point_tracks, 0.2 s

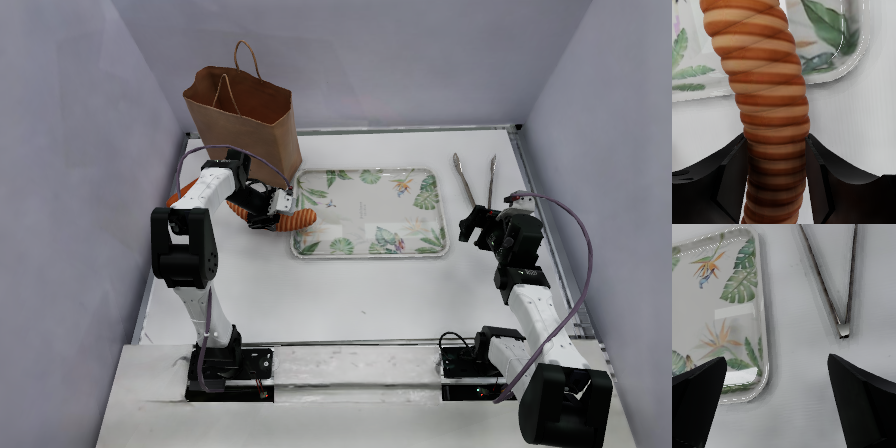R 362 3 944, -1 -59 81, 98 17 14, 83. L -167 -10 1037, 62 38 69, -13 91 -39, 42. Camera 969, -2 -50 -87
0: (496.4, 256.2, 0.847)
1: (460.3, 221.6, 0.937)
2: (498.0, 228.3, 0.951)
10: (241.2, 202.3, 0.955)
11: (273.5, 230.7, 1.025)
12: (277.8, 210.2, 1.049)

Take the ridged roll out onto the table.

0: (496.4, 256.1, 0.847)
1: (460.3, 221.6, 0.937)
2: (498.0, 228.3, 0.951)
10: (251.0, 204.9, 0.931)
11: (283.9, 232.0, 1.002)
12: (287.2, 214.7, 1.023)
